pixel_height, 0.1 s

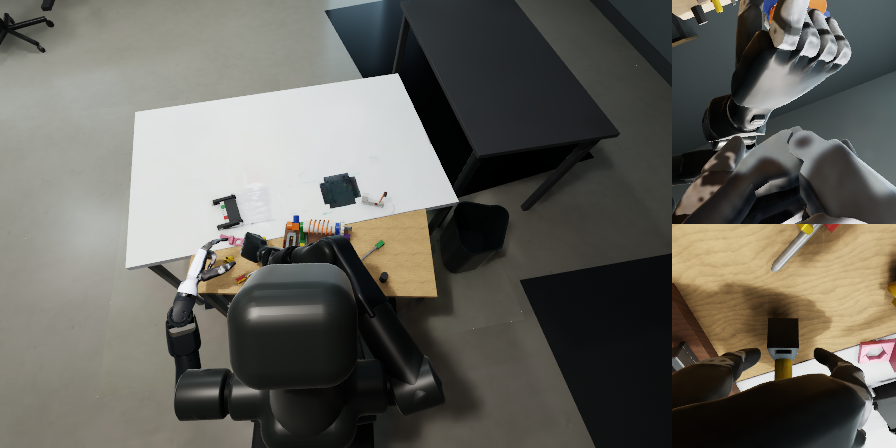R -256 1084 468, 8 95 29, -97 1 23, 42, tips -23 100 166, -25 162 182, -27 98 112, -46 102 113, -63 103 107. L -314 956 409, 95 -17 27, -31 -33 89, 67, tips 47 96 160, 49 182 162, 42 111 103, 62 113 95, 77 117 89. Camera 1125, 1 88 47, 100 -2 0

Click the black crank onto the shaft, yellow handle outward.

R259254025499499500496t500500500i500500500 L229253169500500500505t500501500i500500500r500500500
